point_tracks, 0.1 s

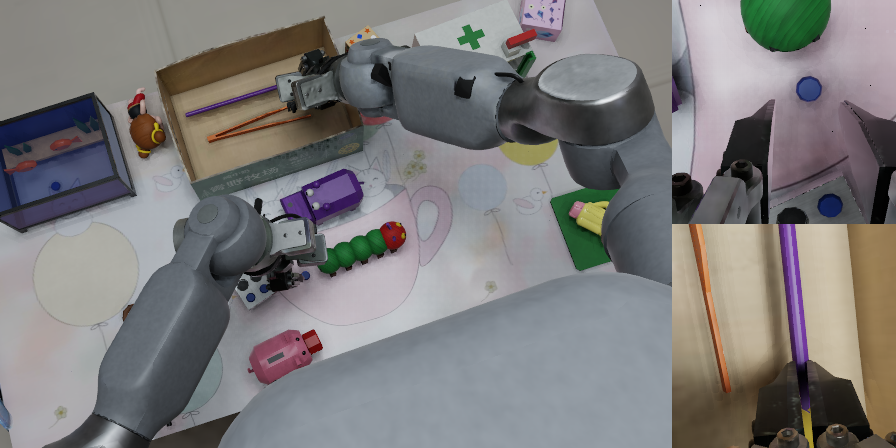R -68 -244 1274, -40 -15 90, -28 -92 -28, 7. L -58 70 1177, 26 18 95, 13 97 -22, 30. Camera 1221, 0 -22 -97
0: (323.8, 80.0, 1.166)
1: (298.7, 89.0, 1.278)
2: (294.1, 73.7, 1.270)
10: (273.4, 257.6, 1.064)
11: (301.2, 283.9, 1.172)
12: (297.6, 253.1, 1.183)

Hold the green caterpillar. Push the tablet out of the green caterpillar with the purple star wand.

0: (325.1, 84.4, 1.174)
1: (301.7, 96.3, 1.288)
2: (294.7, 73.9, 1.277)
10: (273.3, 257.7, 1.064)
11: (301.2, 283.7, 1.172)
12: (297.6, 253.3, 1.183)
